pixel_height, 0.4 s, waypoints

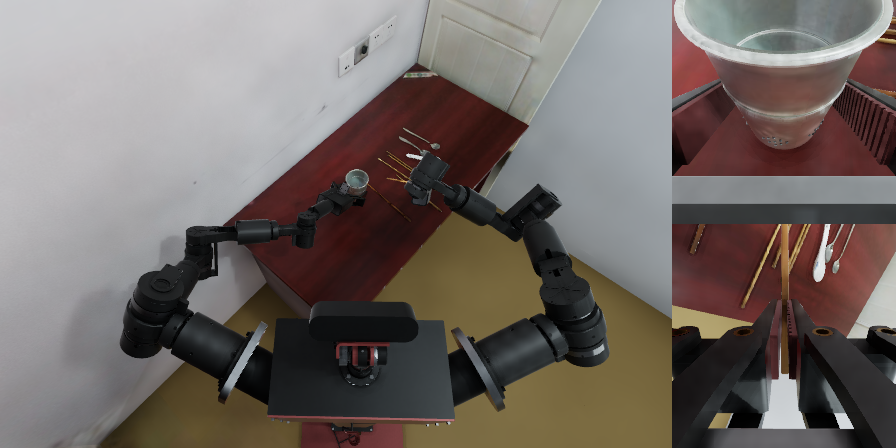R 283 1063 719, 30 78 56, 16 -62 77, 5. L 49 1224 822, 46 57 68, 83 0 -56, 76. Camera 1293, -2 88 48, 100 2 0

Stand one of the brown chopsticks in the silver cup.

R418169297510463448495 L359186071501503499459
